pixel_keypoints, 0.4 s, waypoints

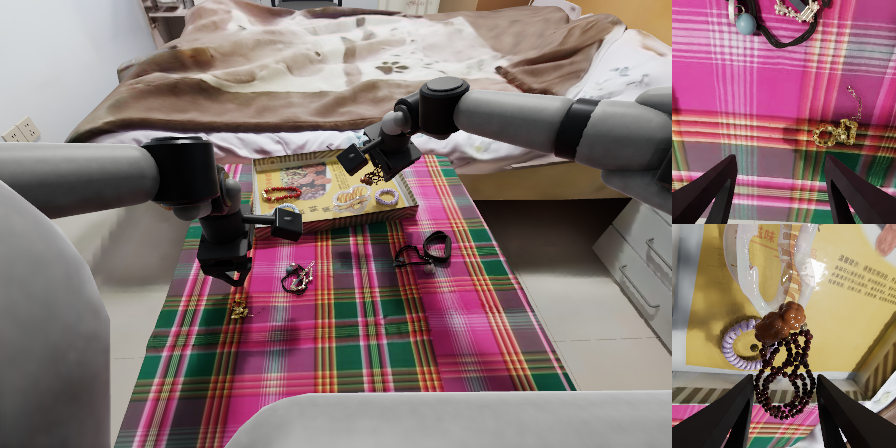R 98 -111 688, -6 44 90, -51 -78 35, 40. L -158 70 539, 0 69 72, 11 72 -69, 55. Base. Camera 489, 0 -70 -71

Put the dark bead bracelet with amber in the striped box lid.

R541351549531407560527396537 L377529481393637475399573485 B500500501
